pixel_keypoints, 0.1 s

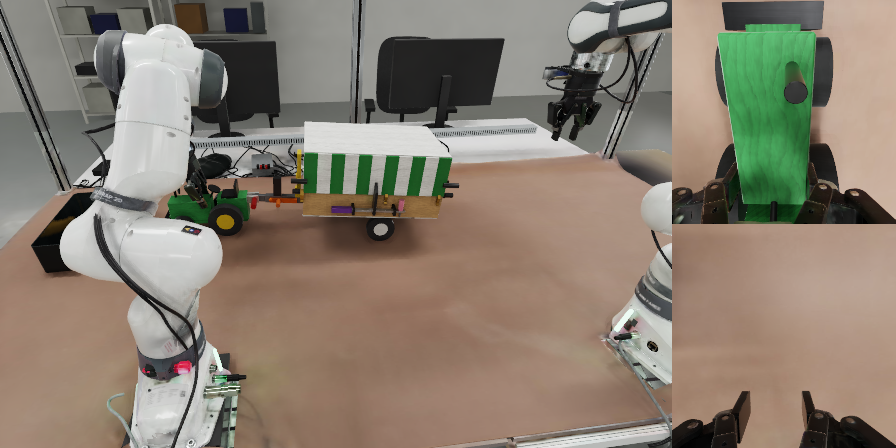R 629 -240 1070, -1 85 53, 99 -7 14, 46. L -429 -76 1286, 26 80 54, -12 -53 84, 55. Camera 723, 1 -85 -53

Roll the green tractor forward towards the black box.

R742303500718370501737369500 L344416503363461488360468514
